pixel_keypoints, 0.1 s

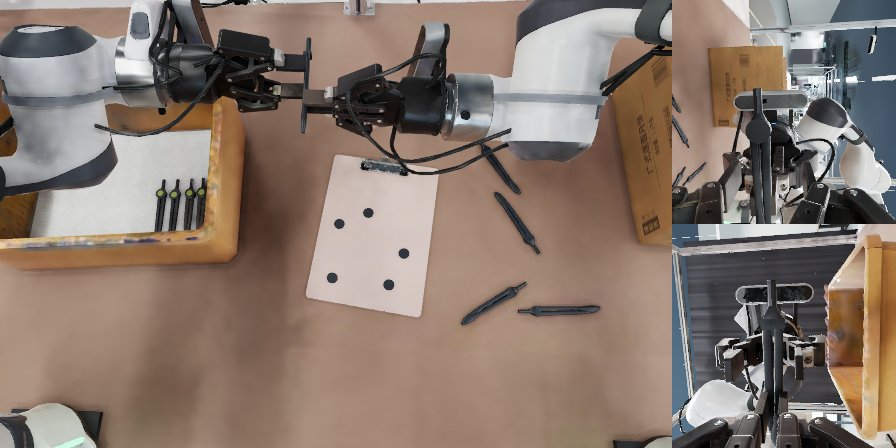R -30 -161 590, -100 -4 -2, -3 33 94, 12. L -46 -193 591, 100 4 0, 1 -32 -95, 55. Camera 853, -6 -33 -94

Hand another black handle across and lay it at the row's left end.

R567324500477311511478325491 L377278510465252510468310515
